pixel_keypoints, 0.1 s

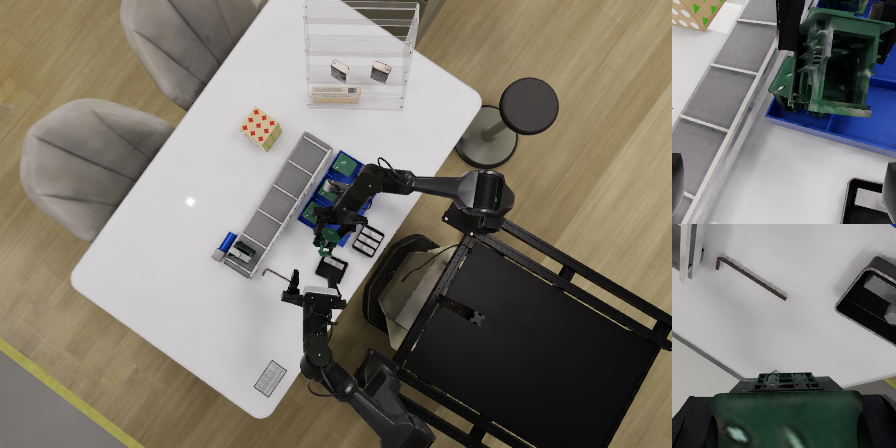R -21 22 1011, -46 60 65, 87 17 46, 50. L -58 138 947, -7 -74 67, 93 20 31, 79. Camera 1187, 0 -5 -100

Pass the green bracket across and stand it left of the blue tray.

R515473485481515476499523469 L482644498503586494465571492
